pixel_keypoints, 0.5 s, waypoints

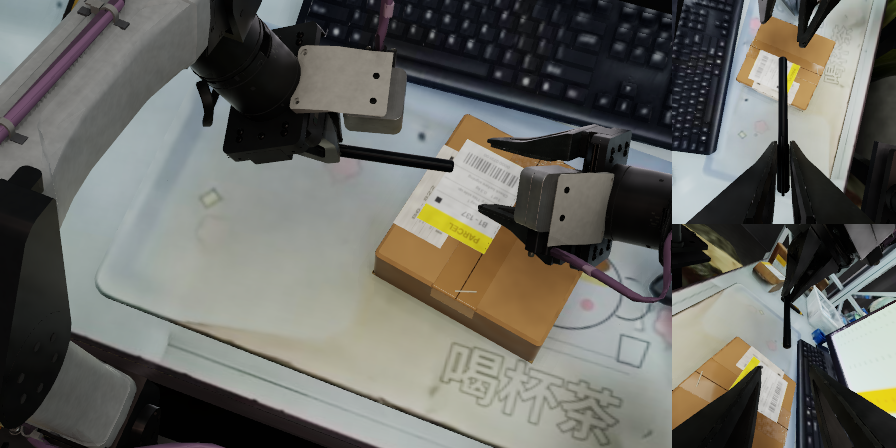R 131 -36 830, -86 -22 46, 10 -96 -26, 48. L -7 -64 826, 46 40 79, -12 91 -39, 12. Camera 881, 0 -42 -91

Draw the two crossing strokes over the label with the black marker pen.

R813480503658490503670374506 L415274504492417503496385498
